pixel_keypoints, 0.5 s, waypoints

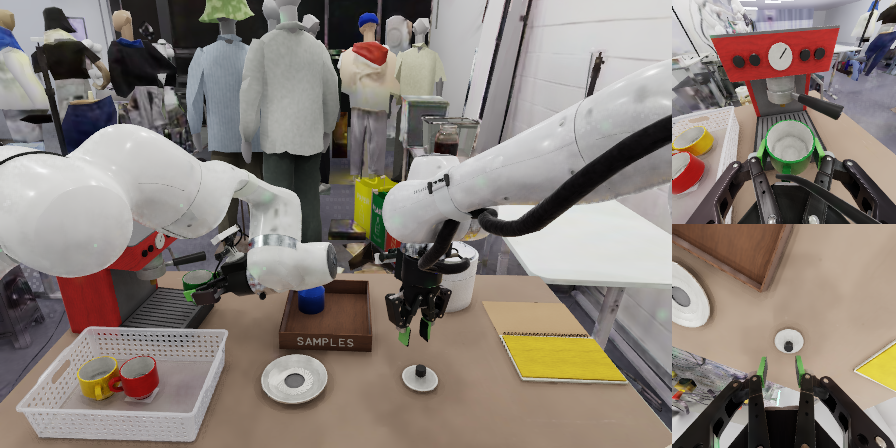R 151 214 820, -6 96 26, 89 -6 46, 45. L -310 142 958, -89 21 41, 31 -38 87, 66. Camera 624, 1 -92 -40

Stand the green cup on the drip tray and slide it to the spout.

R591593477572683495596669492 L397591517361593496349609533
